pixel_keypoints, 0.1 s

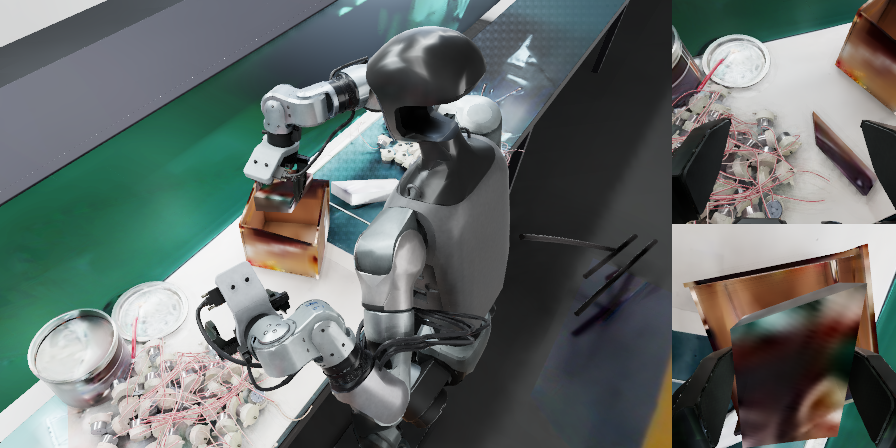R -102 -61 948, -7 78 62, -91 -31 28, 62. L -143 126 751, -46 -13 88, 83 -42 37, 82. Camera 833, 0 -67 -74

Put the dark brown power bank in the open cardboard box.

R447376516456465520437455508
